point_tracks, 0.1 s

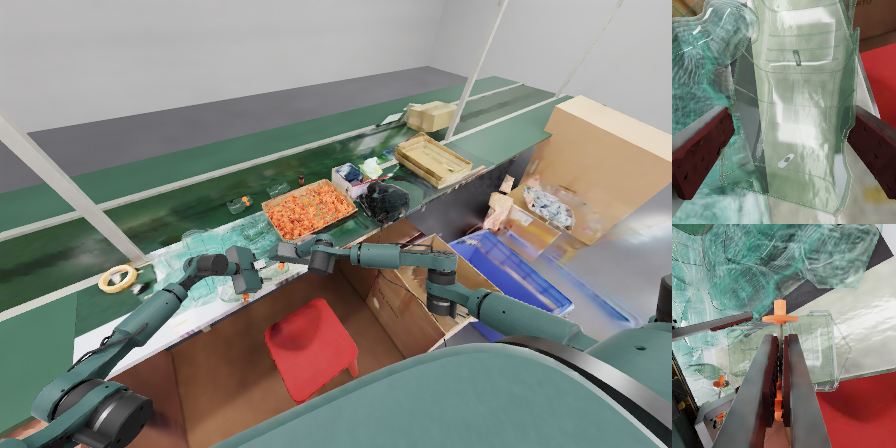R -196 132 824, -59 31 74, 80 22 55, 2. L -260 172 839, 38 23 90, 41 83 -38, 61. Base. Head -21 47. Camera 769, 3 -69 -73
0: (297.2, 253.5, 0.735)
1: (278.8, 260.2, 0.818)
2: (284.5, 261.1, 0.830)
10: (240.7, 269.3, 0.731)
11: (268.6, 281.1, 0.824)
12: (262.1, 261.1, 0.855)
base: (0.000, 0.000, 0.000)
head: (-0.366, 0.821)

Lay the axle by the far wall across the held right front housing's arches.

0: (297.9, 253.4, 0.739)
1: (279.8, 260.5, 0.822)
2: (284.9, 261.2, 0.833)
10: (240.7, 269.3, 0.731)
11: (268.4, 280.7, 0.824)
12: (262.3, 261.5, 0.854)
